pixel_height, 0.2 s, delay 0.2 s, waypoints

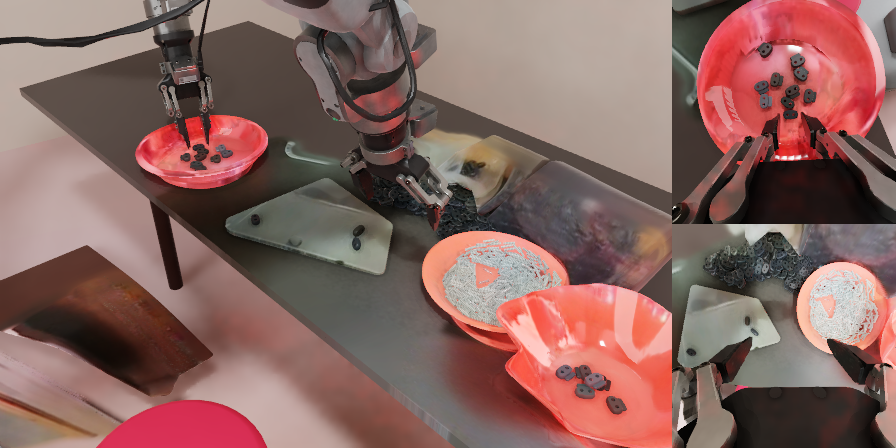R 82 464 631, 21 94 26, 77 1 -64, 100. L -251 550 969, 14 94 -31, -91 0 -42, 29. Camera 573, 0 61 80, 100 0 0

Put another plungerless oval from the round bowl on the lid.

R401213110500501500501 L198144019500500500481
